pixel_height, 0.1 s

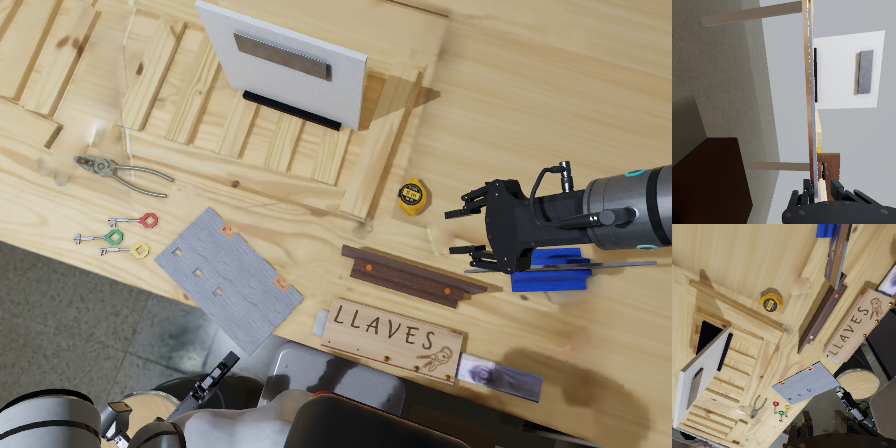R 133 445 95, -56 83 8, 11 17 -98, 33. L -182 785 -61, 63 19 75, 14 -98 13, 27. Camera 794, 0 97 22, 100 0 0

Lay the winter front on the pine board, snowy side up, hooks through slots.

R464231350500500500501 L233363005500495497499
